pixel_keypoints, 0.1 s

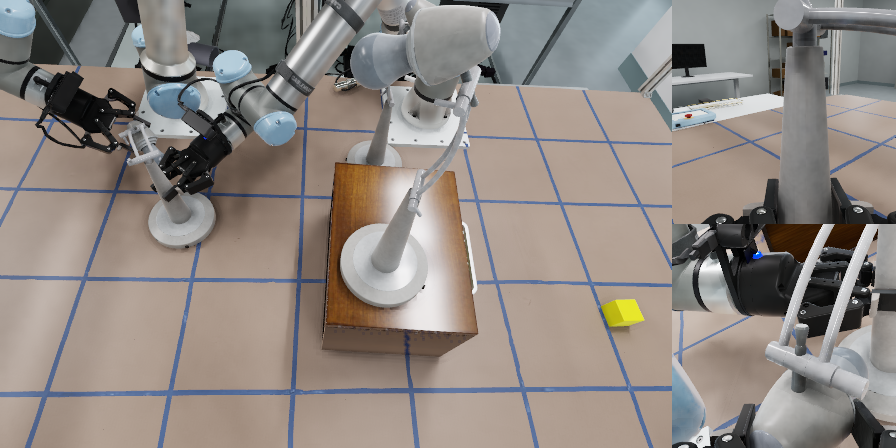R -457 -202 862, 79 40 46, -34 92 -21, 67. L -378 -72 803, -63 72 -30, -78 -56 27, 35. Camera 825, 7 -50 -87

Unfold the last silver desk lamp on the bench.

R244317479307347479298373493 L368397500325447494332455506
